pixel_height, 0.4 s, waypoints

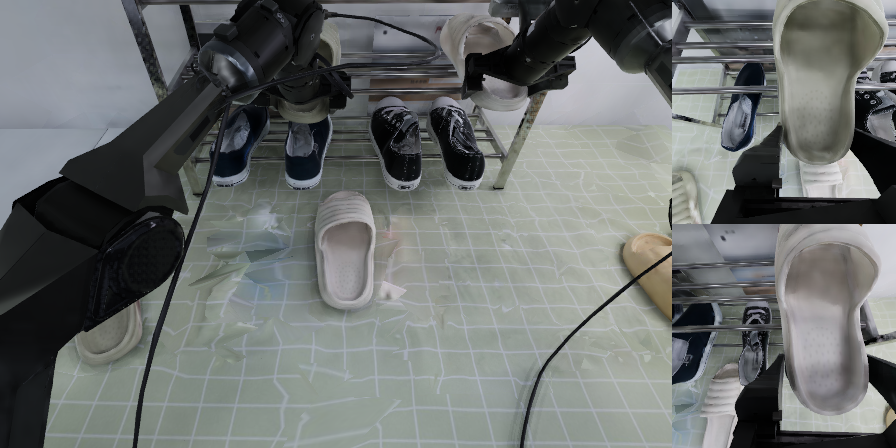R 258 277 550, 0 80 60, 100 0 1, 92. L -50 289 532, 1 76 65, 100 2 -3, 83. Camera 518, 0 73 68, 100 0 0

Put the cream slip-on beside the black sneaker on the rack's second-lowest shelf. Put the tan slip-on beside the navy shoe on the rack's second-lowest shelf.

R495097227497500499459 L302107217499500500460
